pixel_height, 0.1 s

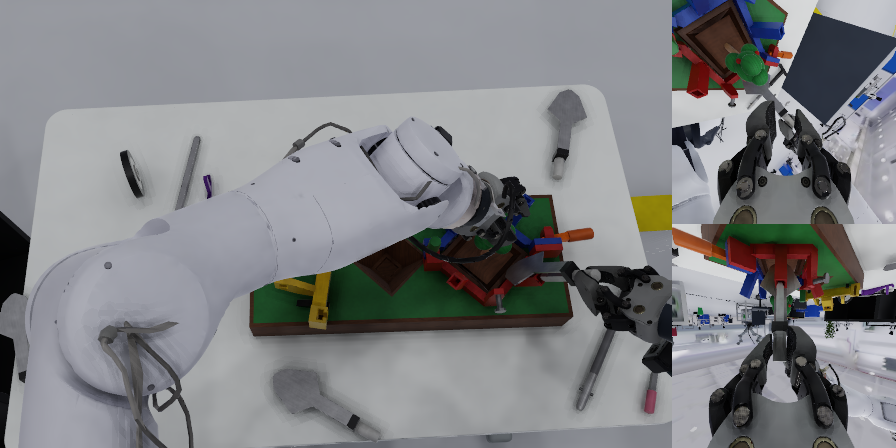R 322 815 273, -61 57 55, -67 -1 -74, 17. L 224 775 342, 65 74 16, 63 -65 43, 23. Camera 1019, 0 92 39, 100 0 0

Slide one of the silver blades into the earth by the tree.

R585279199500499500483 L514217244500500500501
